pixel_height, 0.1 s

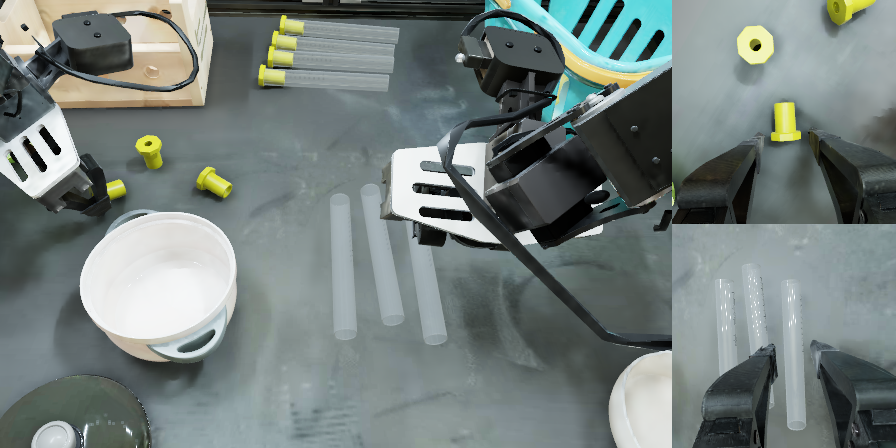R 92 372 292, -20 85 48, 98 21 5, 24. L -220 407 356, 27 94 21, 63 0 -78, 34. Camera 426, 2 78 62, 100 -2 0

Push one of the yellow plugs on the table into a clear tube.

R437231054501499500499 L090193019500500500499
